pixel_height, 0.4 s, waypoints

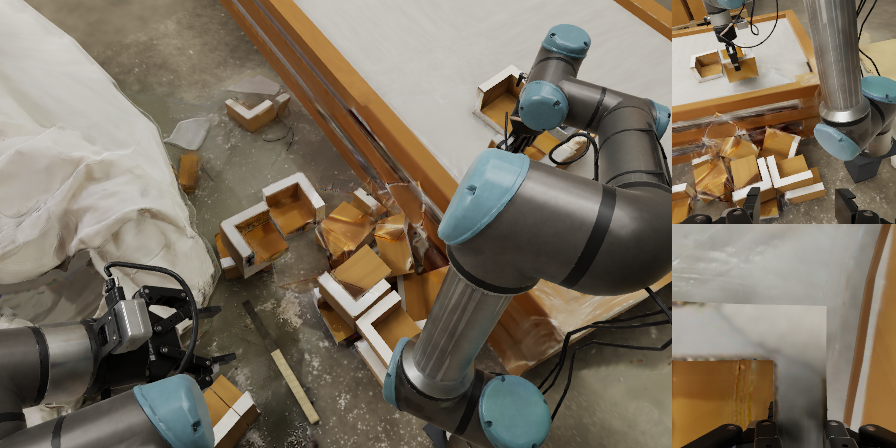R 383 885 694, -5 100 -6, -77 -7 -63, 26. L -150 621 208, 64 68 36, 38 13 -92, 59. Camera 1257, 0 86 51, 100 0 0

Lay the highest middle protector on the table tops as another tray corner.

R505165352500501499474 L219336636500500500501
